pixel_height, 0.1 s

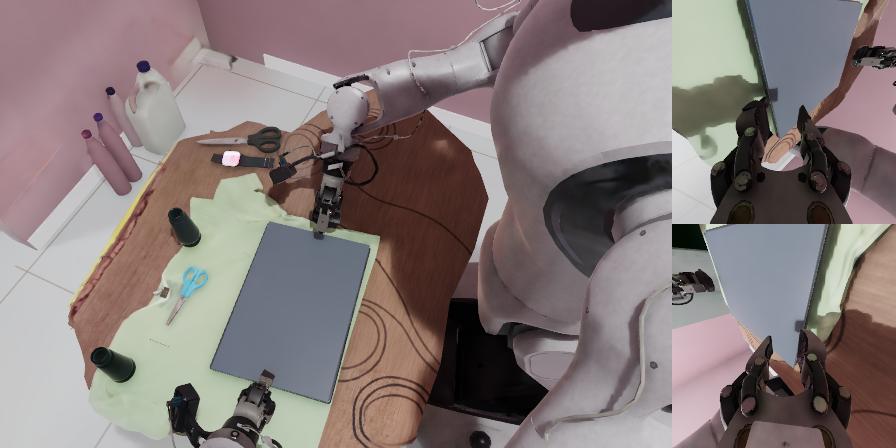R -28 841 489, -23 72 -66, 11 69 72, 35. L -124 837 169, 15 70 70, 27 -71 65, 35. Camera 905, 0 86 51, 100 0 0

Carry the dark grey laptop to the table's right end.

R322224062498499500499 L266386064500500500499
